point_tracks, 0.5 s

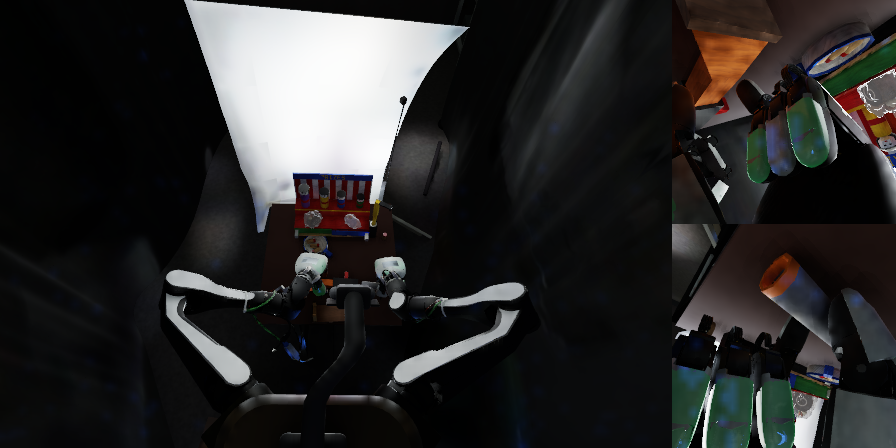R 147 208 1178, -64 38 67, -7 83 -55, 20, tips 47 94 67, 47 49 71, 21 76 6, 35 74 -11, 48 72 -25. L -40 193 1172, 64 44 63, 5 -84 54, 37, tips 30 -102 74, 31 -38 76, 20 -73 13, 36 -71 1, 49 -73 -16. Camera 1123, 1 -54 -84
0: (407.5, 275.8, 1.098)
1: (379.7, 280.5, 1.188)
2: (379.7, 291.6, 1.167)
3: (0.047, 0.094, 0.067)
4: (0.047, 0.049, 0.071)
5: (0.021, 0.076, 0.006)
6: (0.035, 0.074, -0.011)
7: (0.048, 0.072, -0.025)
10: (298.8, 269.0, 1.096)
11: (324.6, 274.0, 1.187)
12: (323.5, 289.9, 1.157)
13: (0.030, -0.102, 0.074)
14: (0.031, -0.038, 0.076)
15: (0.020, -0.073, 0.013)
16: (0.036, -0.071, 0.001)
17: (0.049, -0.073, -0.016)

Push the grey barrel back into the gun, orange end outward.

0: (407.3, 276.1, 1.100)
1: (379.6, 283.5, 1.186)
2: (379.6, 289.1, 1.175)
3: (0.047, 0.094, 0.066)
10: (299.3, 270.0, 1.103)
11: (324.7, 280.0, 1.184)
12: (324.3, 285.5, 1.173)
13: (0.031, -0.094, 0.072)
14: (0.031, -0.046, 0.074)
